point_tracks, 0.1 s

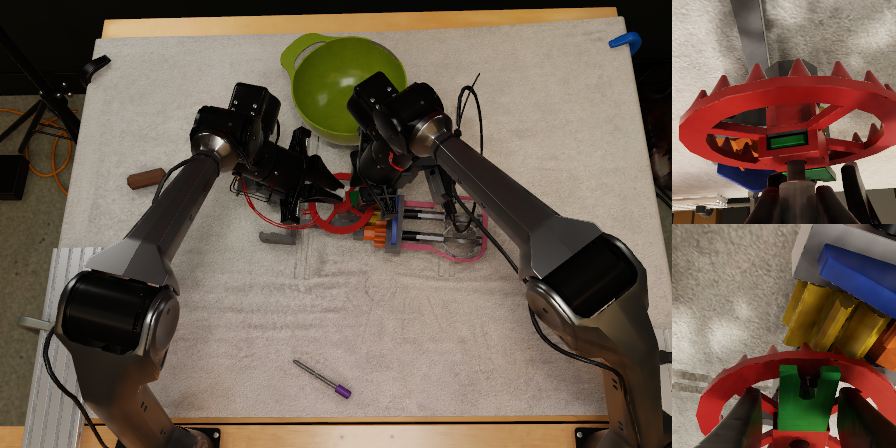R 38 -46 979, -28 42 87, 22 91 -36, 32. L -3 -46 961, 75 31 59, 10 -93 35, 14. Camera 968, -7 -37 -93
0: (389.3, 152.3, 0.875)
1: (357.1, 177.9, 0.988)
2: (365.1, 208.6, 0.969)
10: (267.8, 163.1, 0.890)
11: (335.0, 181.9, 0.967)
12: (332.6, 203.2, 0.955)

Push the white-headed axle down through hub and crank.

0: (389.2, 152.2, 0.875)
1: (357.2, 178.0, 0.988)
2: (365.1, 208.6, 0.970)
10: (268.9, 166.1, 0.900)
11: (333.8, 189.7, 0.976)
12: (332.5, 201.9, 0.969)
